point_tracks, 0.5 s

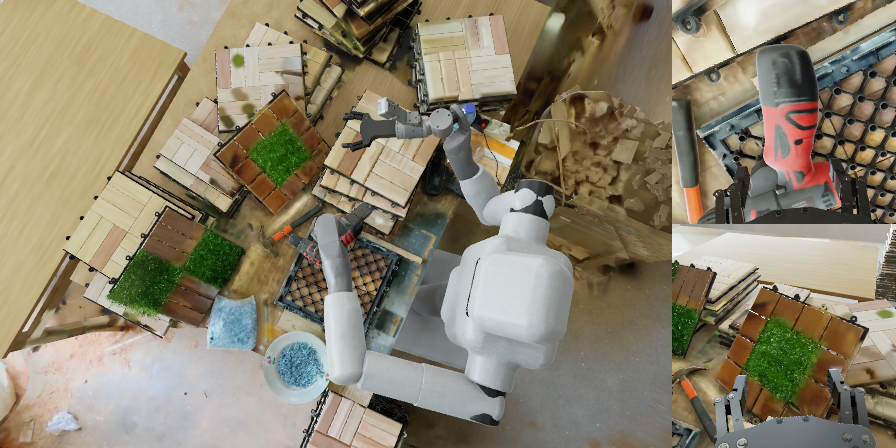R 28 -253 1217, -96 1 26, 3 -99 16, 72. L -1 51 1369, 7 11 99, 67 73 -13, 72. Camera 1470, 0 -16 -99
0: (389.9, 128.7, 1.185)
1: (345.7, 147.8, 1.209)
2: (346.7, 115.7, 1.224)
10: (332.7, 237.4, 1.250)
11: (345.7, 251.5, 1.363)
12: (325.6, 229.5, 1.375)

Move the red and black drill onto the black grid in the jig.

10: (333.2, 239.1, 1.279)
11: (346.0, 252.9, 1.392)
12: (326.3, 231.4, 1.404)
